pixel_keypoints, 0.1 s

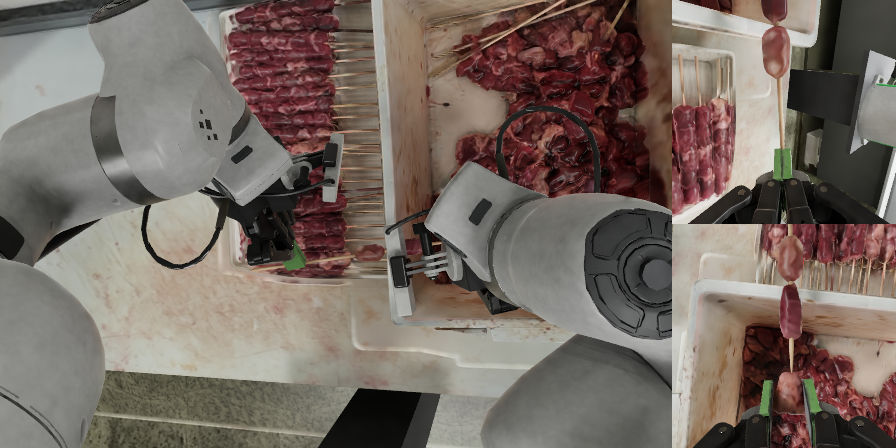R 148 20 642, -5 -1 100, -20 -98 -2, 29. L -52 42 695, 34 64 69, -6 74 -66, 2. Camera 859, -28 8 -96

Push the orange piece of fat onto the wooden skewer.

R661531500628535500625509501 L414451500457560502459542498
